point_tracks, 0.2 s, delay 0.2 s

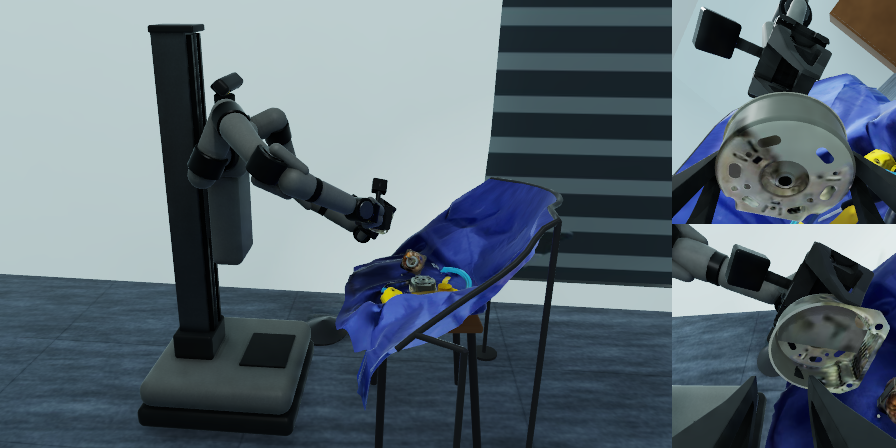R 104 -19 1859, -6 4 100, 98 18 5, 31. L 132 -15 1924, -1 4 -100, -58 81 4, 77. Camera 830, 0 -94 -34
0: (375.6, 215.7, 1.740)
1: (362.2, 216.2, 1.858)
2: (378.9, 219.2, 1.861)
10: (376.3, 218.0, 2.044)
11: (369.2, 231.8, 1.926)
12: (387.4, 206.5, 1.922)

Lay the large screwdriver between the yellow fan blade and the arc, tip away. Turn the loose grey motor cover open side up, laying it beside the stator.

0: (371.7, 217.1, 1.744)
1: (360.3, 214.9, 1.863)
2: (376.8, 218.9, 1.864)
10: (376.5, 217.3, 2.044)
11: (371.3, 228.9, 1.926)
12: (386.2, 208.0, 1.923)
